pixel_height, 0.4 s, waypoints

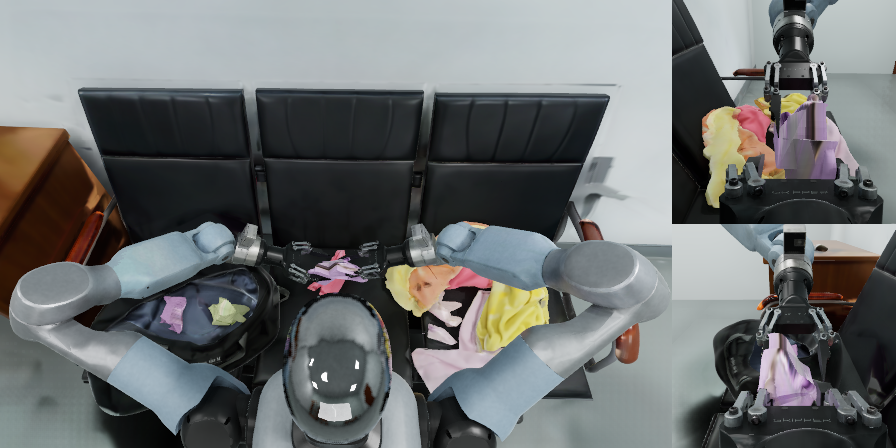R 7 893 491, -92 40 3, 3 0 100, 41. L -27 910 497, 93 37 -2, -3 0 -100, 64. Camera 1231, -1 82 57, 100 1 0

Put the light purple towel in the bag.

R341265339500501500459 L329268322499501500457
